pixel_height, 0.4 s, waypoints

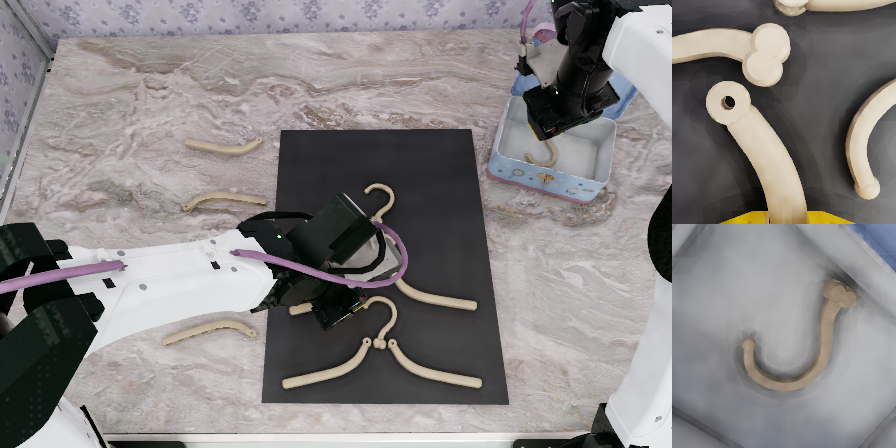R 307 599 453, 15 97 19, 92 -21 34, 20. L 1 682 227, 33 93 16, 48 -2 -88, 11. Camera 704, -2 90 44, 100 2 0

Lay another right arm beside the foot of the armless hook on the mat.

R555125106516610523501 L348287042503500496520
